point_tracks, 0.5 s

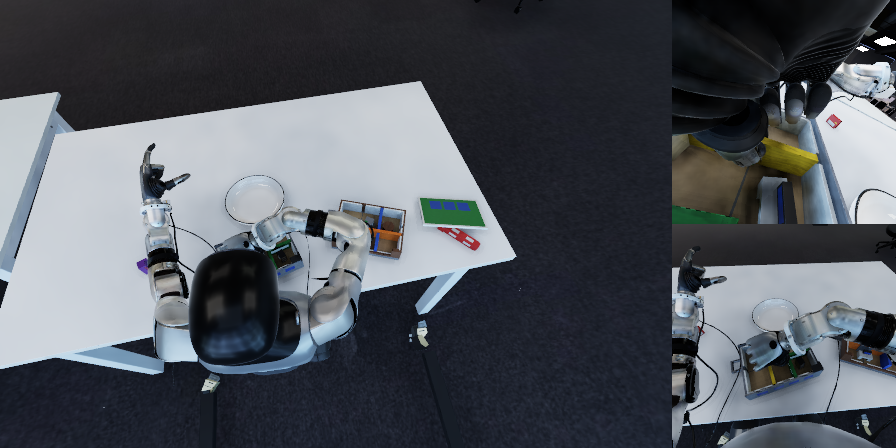R -230 91 830, -5 24 97, 89 -42 15, 7, tips -9 -87 129, -10 -106 128, 0 -81 80, 14 -82 76, 29 -85 72. L -429 -159 826, 60 -68 43, -71 -70 -12, 88, tips -18 37 135, -21 148 127, 0 80 79, 14 84 74, 31 84 74. Camera 831, 0 -50 -87
0: (237.0, 251.9, 0.714)
1: (243.5, 261.2, 0.828)
2: (253.3, 256.6, 0.832)
3: (-0.009, -0.087, 0.129)
4: (-0.010, -0.106, 0.128)
5: (0.000, -0.081, 0.080)
6: (0.014, -0.082, 0.076)
7: (0.029, -0.085, 0.072)
10: (131.4, 192.2, 0.775)
11: (155.6, 148.0, 0.820)
12: (187.4, 177.8, 0.833)
13: (-0.018, 0.037, 0.135)
14: (-0.021, 0.148, 0.127)
15: (0.000, 0.080, 0.079)
16: (0.014, 0.084, 0.074)
17: (0.031, 0.084, 0.074)

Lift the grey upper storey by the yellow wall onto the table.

0: (237.7, 253.5, 0.720)
1: (245.4, 262.8, 0.834)
2: (252.5, 259.3, 0.838)
10: (131.4, 192.3, 0.775)
11: (155.6, 148.0, 0.820)
12: (187.4, 177.9, 0.833)
